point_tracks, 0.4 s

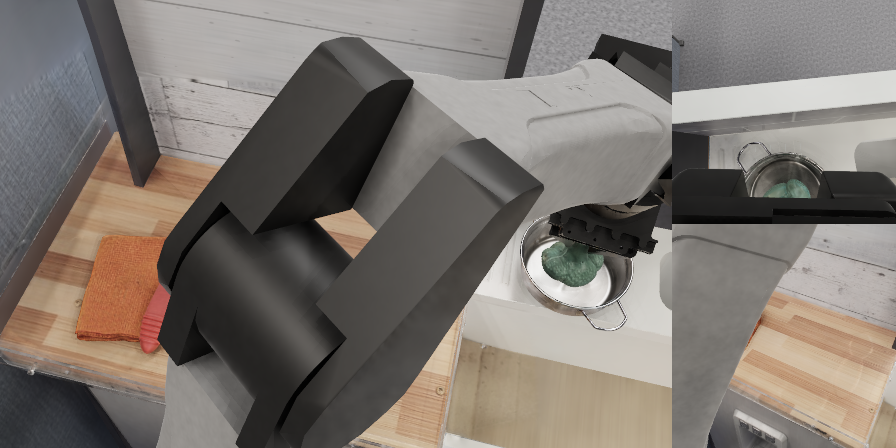R 216 16 654, 18 7 98, 93 30 -19, 14. Camera 603, 0 -57 -82
0: (604.1, 234.5, 0.536)
1: (561.2, 236.8, 0.657)
2: (599.5, 248.6, 0.651)

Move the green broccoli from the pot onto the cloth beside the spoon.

0: (629.7, 252.8, 0.447)
1: (577.5, 253.6, 0.567)
2: (603.9, 260.3, 0.563)
